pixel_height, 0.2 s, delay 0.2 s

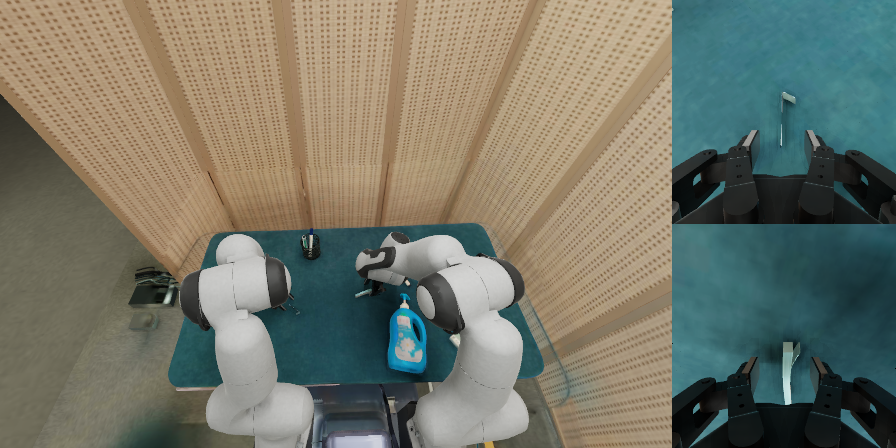R 116 1109 560, -27 96 -9, 34 1 -94, 47. L -232 1109 498, 49 84 -23, -54 8 -84, 42. Camera 1147, -2 77 64, 100 2 0

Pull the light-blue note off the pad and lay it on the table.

R374280100500499500523 L278294091499500500528
